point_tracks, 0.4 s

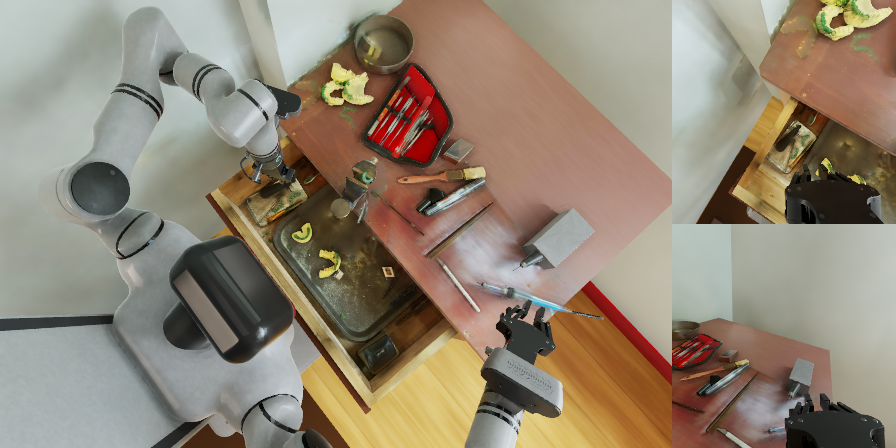R 338 151 668, 54 -60 59, 84 47 -29, 18. L -129 -104 853, -3 17 99, 94 34 -3, 20. Camera 842, 0 -21 -98
0: (514.0, 369.2, 0.597)
1: (521.8, 306.1, 0.674)
2: (543.7, 317.9, 0.663)
10: (269.0, 158.2, 0.735)
11: (285.5, 179.7, 0.852)
12: (268.3, 173.6, 0.854)

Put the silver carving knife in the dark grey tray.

0: (510.4, 354.6, 0.599)
1: (507.8, 302.6, 0.697)
2: (530.6, 309.9, 0.683)
10: (269.0, 158.3, 0.735)
11: (285.6, 179.8, 0.852)
12: (268.1, 173.5, 0.854)
